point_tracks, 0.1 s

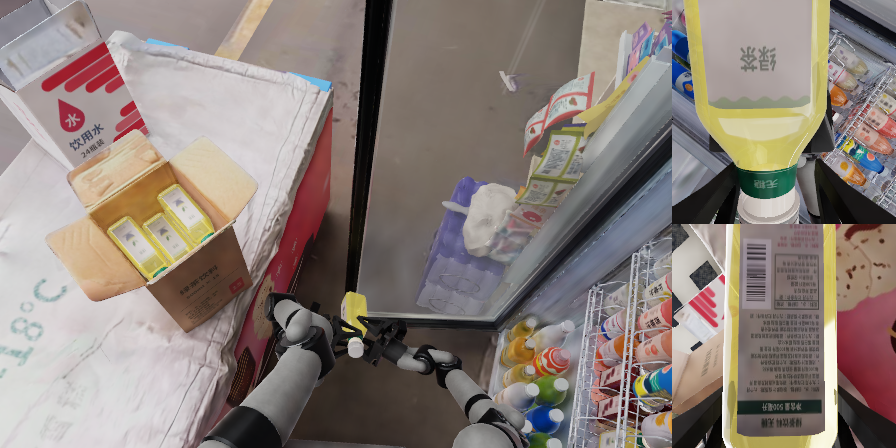R 55 268 1270, -83 -46 32, -29 84 46, 58. L 45 285 1216, 92 14 37, 31 -83 -46, 47. Camera 1178, 1 -48 -87
0: (397.9, 353.3, 1.231)
1: (362.2, 316.6, 1.252)
2: (352.9, 339.1, 1.287)
10: (308.7, 336.9, 1.171)
11: (358.8, 329.6, 1.200)
12: (349.8, 349.2, 1.231)

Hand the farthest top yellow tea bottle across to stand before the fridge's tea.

0: (406.8, 352.5, 1.226)
1: (365.3, 326.4, 1.259)
2: (362.6, 337.8, 1.277)
10: (297.5, 320.7, 1.145)
11: (347.5, 315.2, 1.186)
12: (336.4, 334.3, 1.216)
